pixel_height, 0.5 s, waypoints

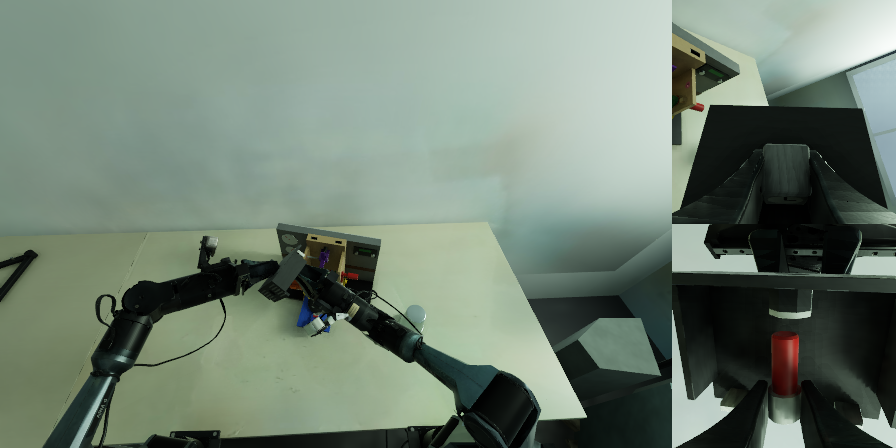R -80 544 345, -82 -36 44, 28 -93 -23, 19. L -133 522 332, 84 26 48, 43 -85 -29, 26. Camera 936, 1 75 66, 100 -1 0

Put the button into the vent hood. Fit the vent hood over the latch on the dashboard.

R293271394500499500481 L269269413500500500474
